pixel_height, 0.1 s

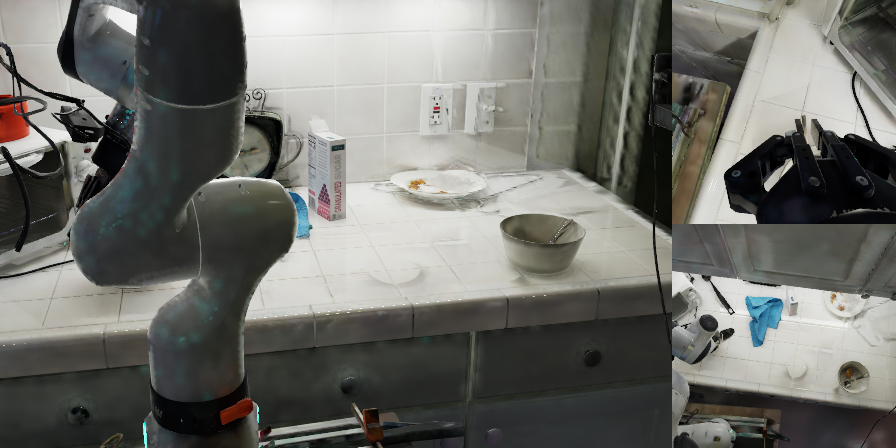R -409 464 1153, -50 83 -23, -44 -1 90, 18. Camera 572, 0 36 93, 100 1 0

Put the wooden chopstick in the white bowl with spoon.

R083201161498500499502
